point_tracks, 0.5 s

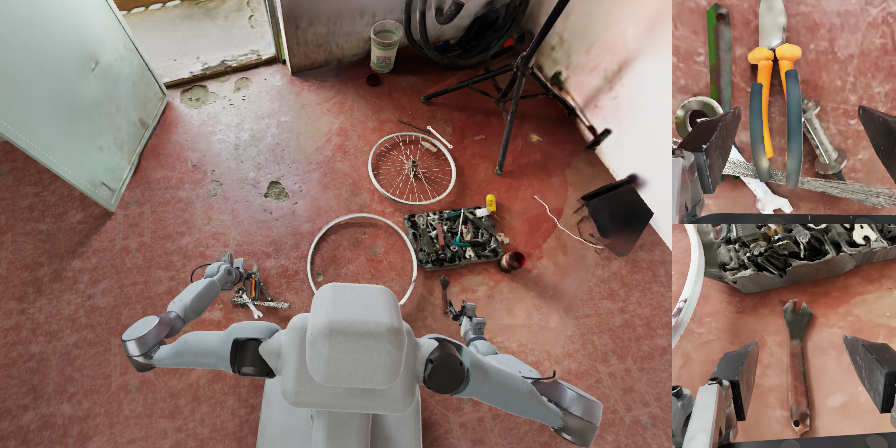R 516 331 1389, 4 -41 91, 100 6 -1, 58. L -382 249 1476, 16 20 97, 97 -22 -12, 75. Camera 1557, 0 -40 -92
0: (465.5, 320.2, 1.280)
1: (447.2, 300.6, 1.390)
2: (465.4, 301.7, 1.389)
10: (240.3, 277.4, 1.360)
11: (261.9, 276.5, 1.470)
12: (242.3, 280.6, 1.481)

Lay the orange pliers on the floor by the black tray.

0: (465.5, 320.3, 1.280)
1: (447.2, 300.7, 1.390)
2: (465.3, 301.8, 1.389)
10: (238.3, 277.6, 1.394)
11: (261.4, 277.8, 1.496)
12: (244.1, 282.6, 1.515)
